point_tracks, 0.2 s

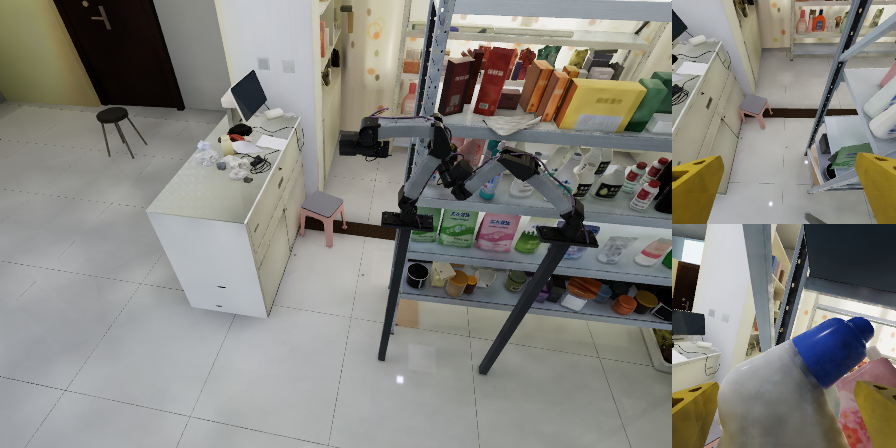R 433 -326 1578, -19 -87 46, 95 -27 -12, 94. L 133 -303 1439, 13 -22 97, 99 10 -11, 94. Camera 1031, 0 -72 -69
0: (445.1, 170.9, 1.522)
1: (423.0, 152.6, 1.584)
2: (449.1, 144.8, 1.571)
10: (368.3, 148.1, 1.323)
11: (384.2, 148.4, 1.433)
12: (355.2, 146.3, 1.445)

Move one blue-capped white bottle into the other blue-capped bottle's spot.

0: (445.1, 171.0, 1.523)
1: (427.5, 151.4, 1.583)
2: (444.3, 146.4, 1.574)
10: (368.4, 148.0, 1.323)
11: (384.2, 148.4, 1.433)
12: (355.2, 146.3, 1.445)
